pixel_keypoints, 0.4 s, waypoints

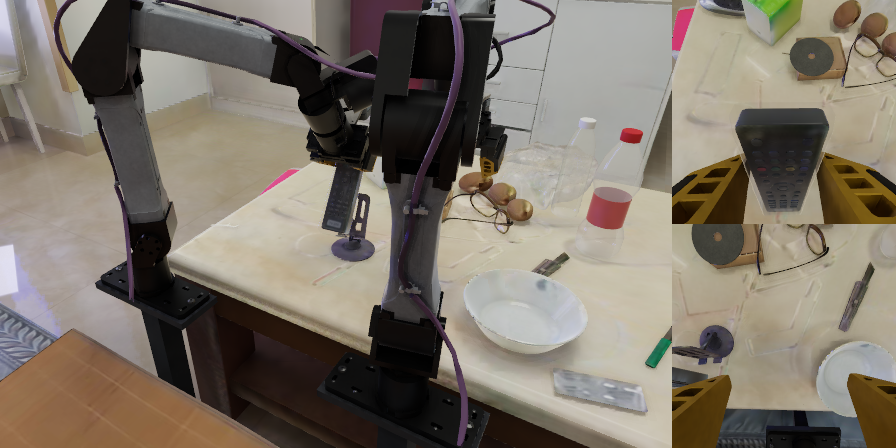R 186 -95 780, 16 69 71, 88 22 -41, 90. L 24 -109 869, 28 36 89, 91 19 -36, 47. Camera 527, 0 -86 -51

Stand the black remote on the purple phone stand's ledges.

R620293490589378502660394497 L491338493520391503508390485
